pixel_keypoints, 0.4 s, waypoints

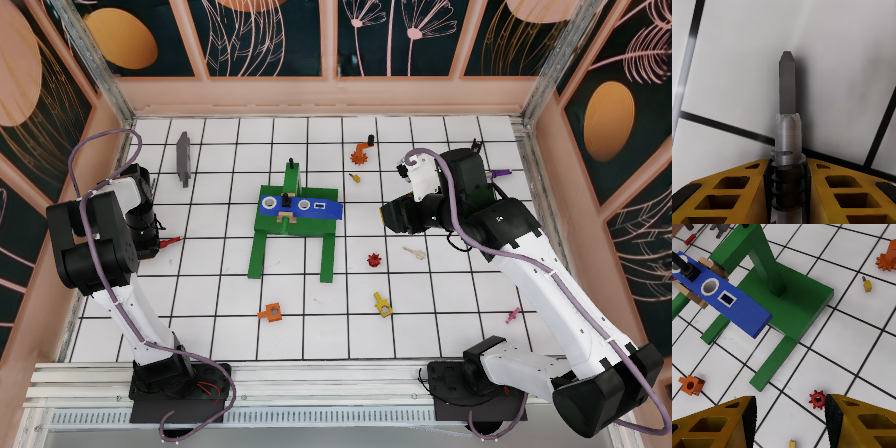R 109 -32 822, -56 -10 82, 78 -38 49, 37. L -461 63 1057, -28 55 79, -33 -83 45, 16. Camera 967, 1 -49 -87

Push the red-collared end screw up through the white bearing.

R606482500546484498569466502 L306497496308525499310551493
